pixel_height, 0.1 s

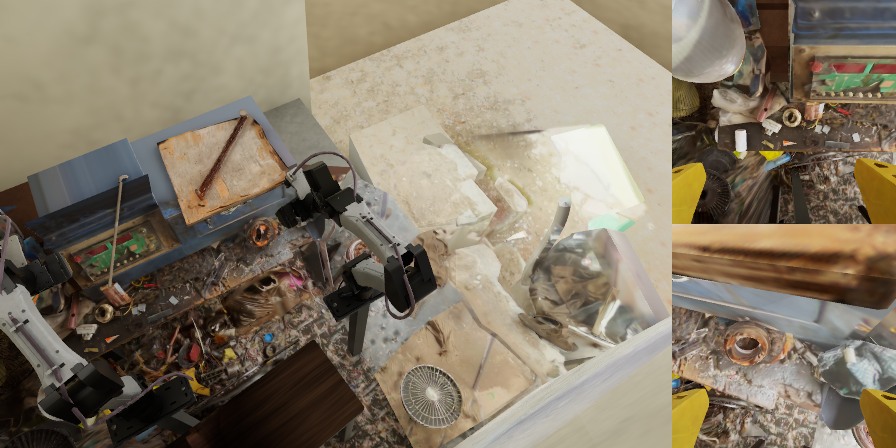R -113 1058 695, -59 70 41, 67 14 73, 94. L -647 908 399, -27 87 40, 84 1 54, 94. Camera 1256, 0 86 51, 100 0 0

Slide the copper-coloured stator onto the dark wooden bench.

R288215174502493510500
